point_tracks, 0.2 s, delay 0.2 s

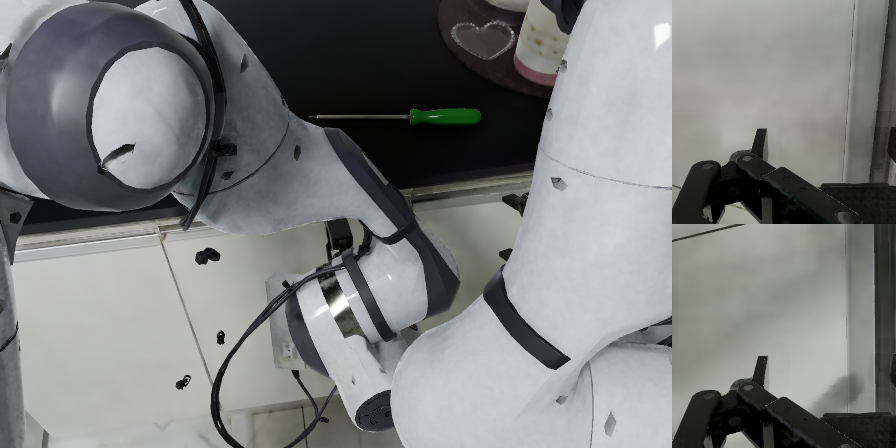R 250 1 986, -43 -41 80, -7 -87 -49, 88. L -5 29 968, -17 -47 87, -6 -87 -49, 88. Camera 1096, -1 -60 -80
0: (562.2, 261.8, 0.890)
1: (503.4, 255.5, 1.013)
2: (507.2, 192.0, 0.960)
10: (347.9, 290.1, 0.864)
11: (330.0, 211.4, 0.941)
12: (335.0, 275.1, 0.994)

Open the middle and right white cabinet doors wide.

0: (558.7, 257.1, 0.900)
1: (500.8, 251.5, 1.022)
2: (504.4, 188.3, 0.970)
10: (347.4, 285.8, 0.874)
11: (329.9, 208.3, 0.952)
12: (334.7, 271.7, 1.004)
